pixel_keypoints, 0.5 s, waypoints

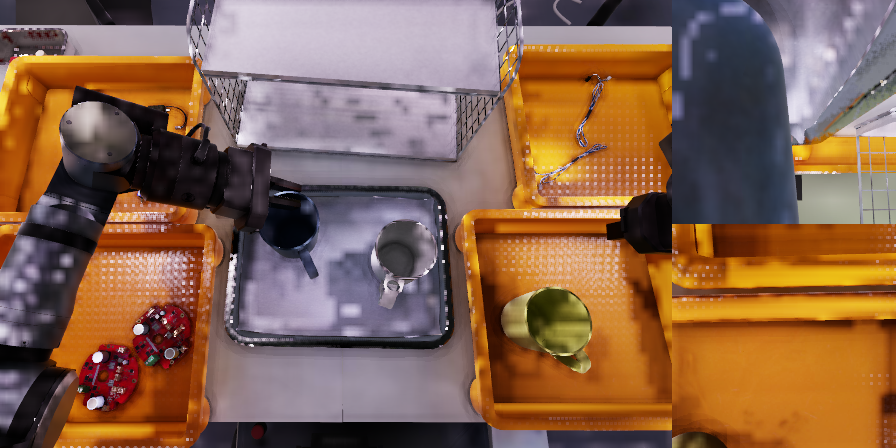R 378 11 463, -2 15 99, 100 4 1, 45. L -61 -39 542, 83 16 54, 0 -96 29, 11. Camera 602, 0 -28 -96

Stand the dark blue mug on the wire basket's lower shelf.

L376426477458446477459465482
